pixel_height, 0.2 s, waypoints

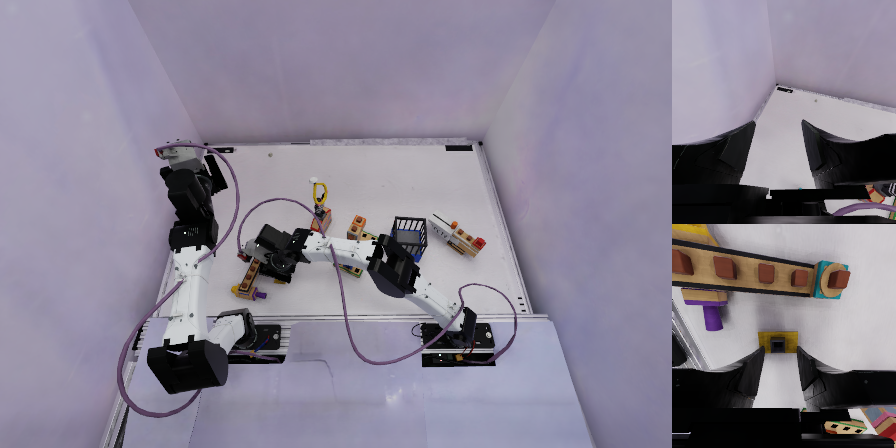R -190 933 376, -48 87 7, 15 0 99, 51. L -368 618 527, -35 11 93, 94 0 35, 70. Camera 953, -2 86 51, 100 2 0

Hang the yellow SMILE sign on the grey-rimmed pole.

R282272020499500500458 L199172335500500500501
